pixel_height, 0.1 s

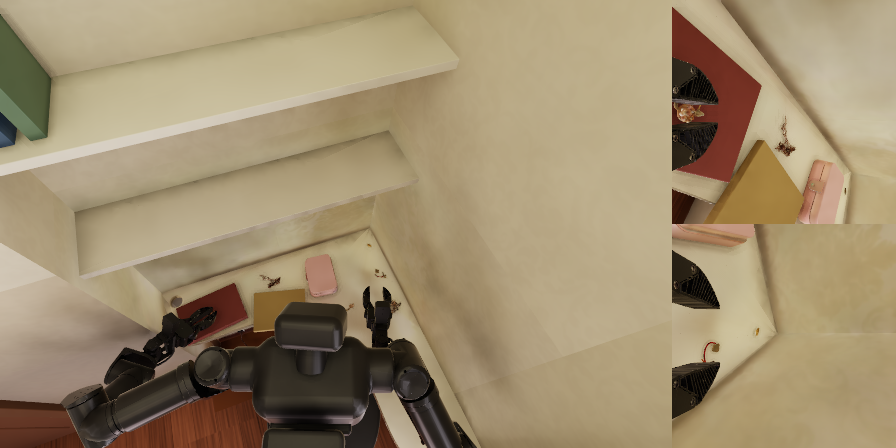R 160 1282 464, 4 40 91, 100 0 -4, 49. L -458 1337 395, 54 49 69, 79 0 -61, 16. Camera 1417, 1 86 51, 100 -1 0

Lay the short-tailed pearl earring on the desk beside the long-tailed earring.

R376291135500500500501 L219313085502500494484
